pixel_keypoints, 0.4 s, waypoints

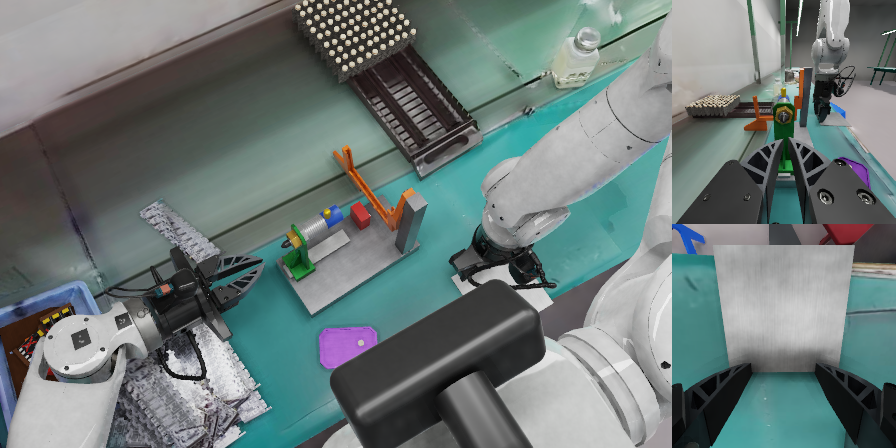R 241 54 1112, 0 36 93, -86 47 -18, 70. L -114 60 962, 81 -42 42, 56 78 -30, 16. Camera 1071, 0 -36 -93

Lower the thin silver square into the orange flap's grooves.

R665519496672536497624576496 L345621500426575501415550499
